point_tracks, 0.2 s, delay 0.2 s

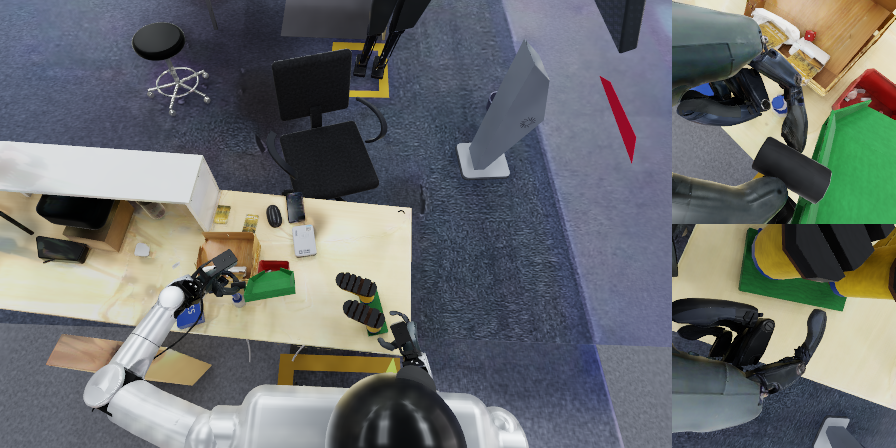R 169 335 1203, -82 -17 55, 45 -79 42, 66, tips 23 81 132, 2 173 141, -23 94 76, -48 99 82, -69 120 74. L -303 190 1129, 81 43 39, 17 47 -87, 21, tips 20 -65 80, 9 -133 136, -18 -101 65, -33 -120 76, -54 -128 64. Camera 1357, 2 -45 -89
0: (421.9, 338.4, 1.137)
1: (382.2, 337.9, 1.185)
2: (392.3, 314.3, 1.221)
3: (0.023, 0.081, 0.132)
4: (0.002, 0.173, 0.141)
5: (-0.023, 0.094, 0.076)
6: (-0.048, 0.099, 0.082)
7: (-0.069, 0.120, 0.074)
10: (200.5, 270.9, 1.082)
11: (237.4, 289.9, 1.111)
12: (238.3, 281.6, 1.147)
13: (0.020, -0.065, 0.080)
14: (0.009, -0.133, 0.136)
15: (-0.018, -0.101, 0.065)
16: (-0.033, -0.120, 0.076)
17: (-0.054, -0.128, 0.064)

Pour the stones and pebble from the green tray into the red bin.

0: (421.9, 338.4, 1.137)
1: (382.0, 338.5, 1.185)
2: (392.5, 313.7, 1.222)
4: (0.002, 0.172, 0.141)
10: (199.7, 268.2, 1.083)
11: (236.7, 285.4, 1.120)
12: (237.1, 281.6, 1.137)
